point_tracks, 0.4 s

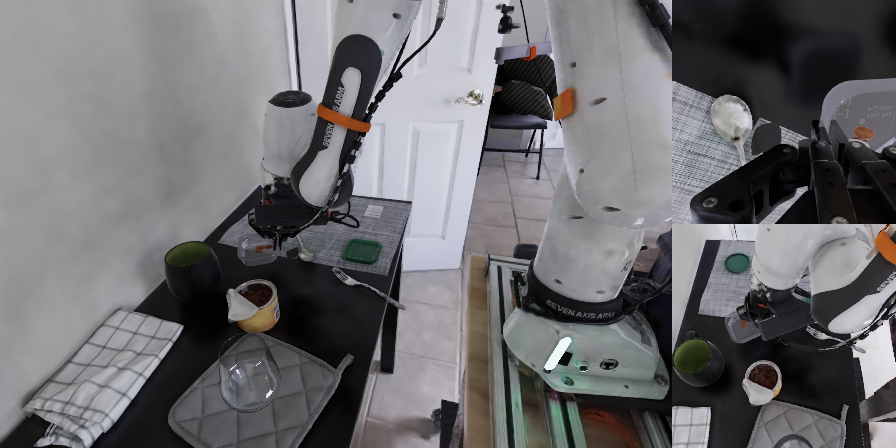R -132 44 847, -17 73 66, -97 0 -25, 3. Camera 559, -4 -84 -54
0: (280.9, 202.8, 0.767)
1: (282.2, 243.7, 0.850)
2: (271.7, 243.9, 0.844)

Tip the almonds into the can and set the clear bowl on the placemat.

0: (271.2, 183.9, 0.735)
1: (279.5, 234.0, 0.803)
2: (269.8, 234.5, 0.800)
